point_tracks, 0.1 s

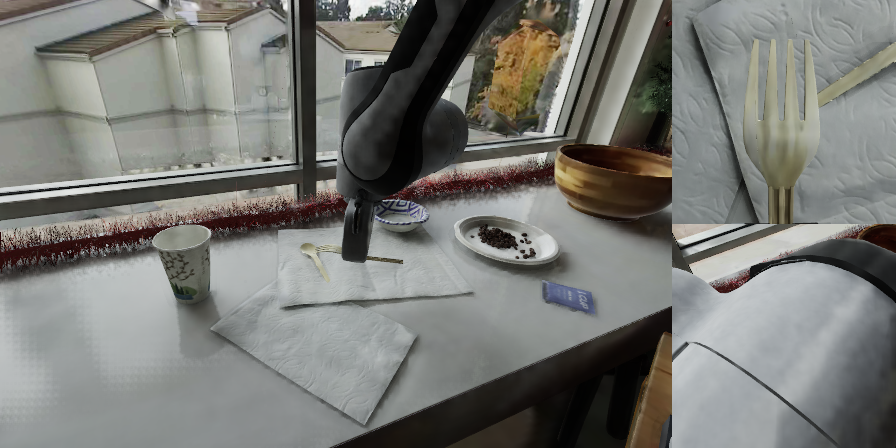R 40 46 596, -4 89 45, 17 -44 88, 8. Camera 405, 2 -89 -46
0: (364.6, 184.2, 0.542)
1: (358.4, 255.0, 0.583)
2: (360.3, 246.6, 0.608)

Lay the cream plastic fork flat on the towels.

0: (343.4, 188.9, 0.549)
1: (338.2, 257.2, 0.594)
2: (343.9, 250.5, 0.614)
